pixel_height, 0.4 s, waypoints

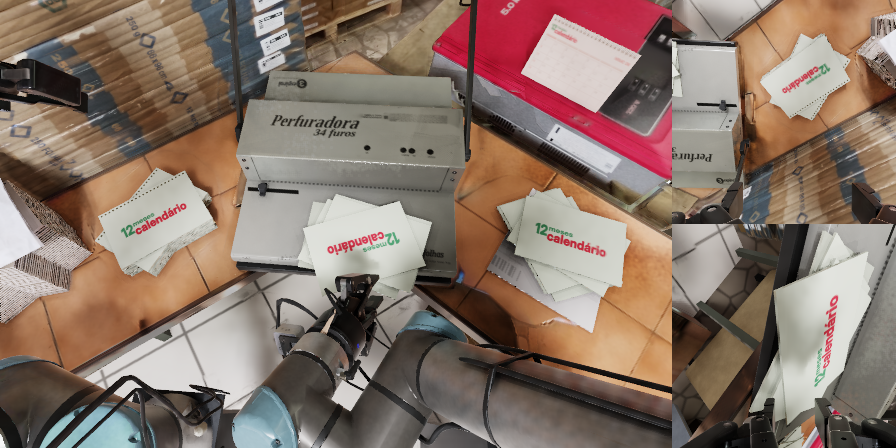R 36 652 180, 42 61 67, -16 -68 72, 36. L -351 347 323, 1 89 45, -100 -2 5, 87. Camera 768, -4 91 42, 100 4 0

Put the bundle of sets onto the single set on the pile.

R340307067538515541499
